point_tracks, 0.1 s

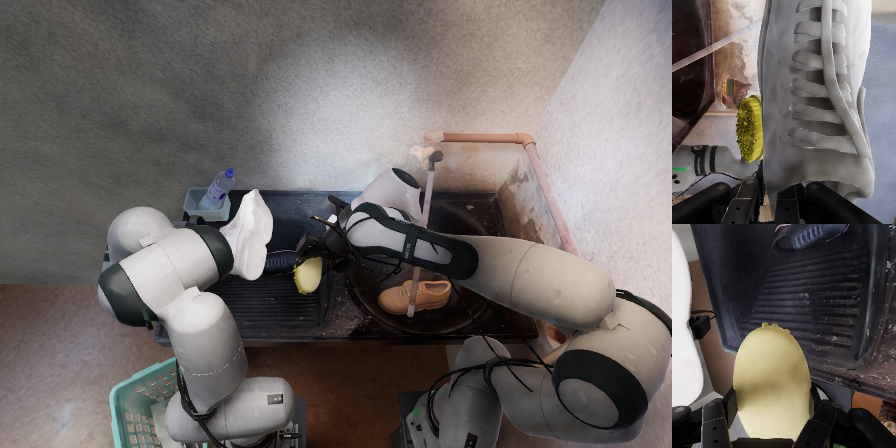R -66 112 987, -59 58 55, 80 41 43, 65. L -231 84 995, 96 2 -27, -21 -61 -77, 13. Camera 1102, -1 -55 -84
0: (338.1, 241.7, 0.921)
1: (295.1, 262.2, 0.969)
2: (323.3, 274.6, 1.005)
10: (203.1, 255.6, 1.028)
11: (241.9, 253.7, 0.982)
12: (247.0, 260.9, 1.008)

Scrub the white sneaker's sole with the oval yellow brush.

0: (341.3, 238.5, 0.950)
1: (312.6, 263.8, 1.020)
2: (328.2, 268.8, 1.034)
10: (201.8, 249.0, 1.018)
11: (243.4, 256.6, 0.986)
12: (245.5, 260.2, 1.003)
